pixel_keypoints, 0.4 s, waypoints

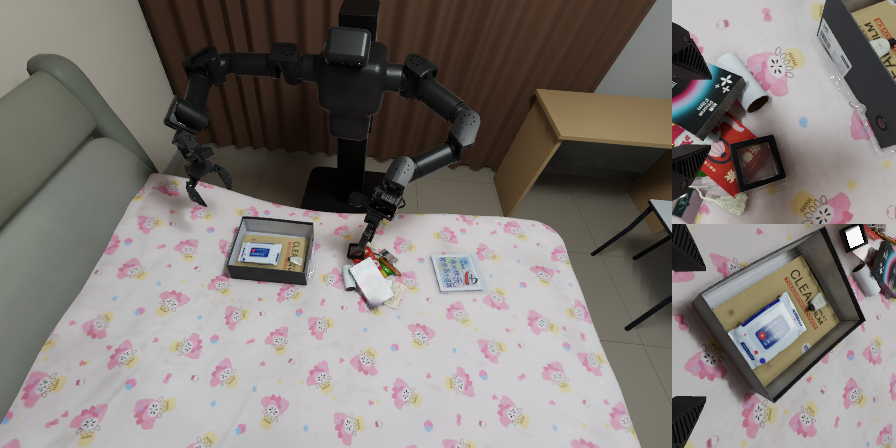R -439 -85 1262, 37 79 49, -63 59 -50, 108. L 112 79 1285, -22 75 62, 46 -48 75, 62. Camera 1185, 0 -64 -76

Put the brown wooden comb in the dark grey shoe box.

R368426500397454498372480502 L568522536568548530556565534
